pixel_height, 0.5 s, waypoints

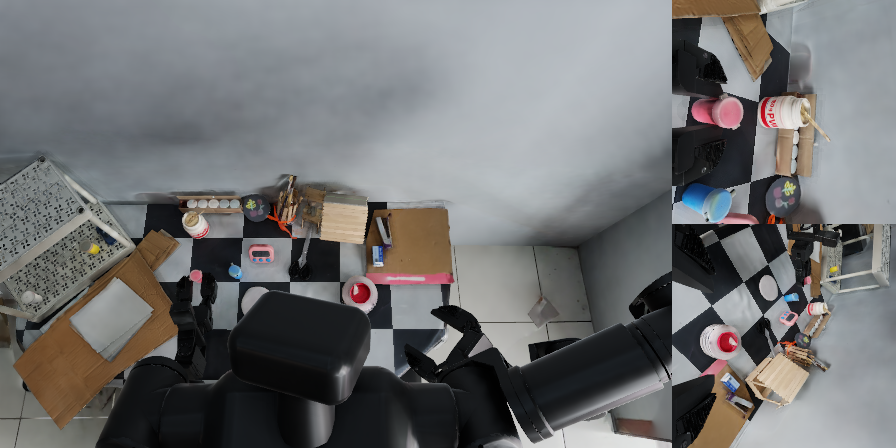R 163 1036 127, -63 57 53, 64 0 77, 82. L -379 1274 286, -14 42 90, 99 2 15, 27. Camera 1322, -1 95 33, 100 1 0

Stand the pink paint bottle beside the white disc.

R416326286500500500500 L219284050501516496489
